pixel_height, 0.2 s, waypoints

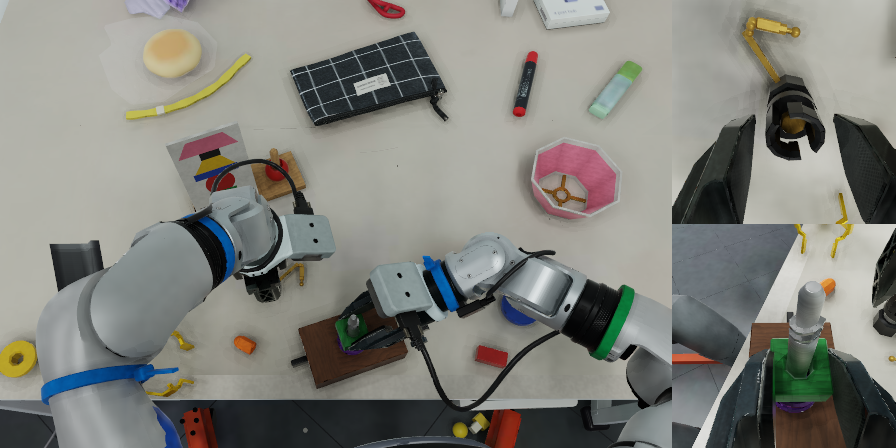R 19 594 156, -82 49 -29, -33 -1 94, 32. L -86 628 229, 3 100 -2, 24 -2 -97, 44. Camera 671, 0 90 44, 100 0 0

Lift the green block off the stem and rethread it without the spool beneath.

R353330076500500500468 L267279045500500500501
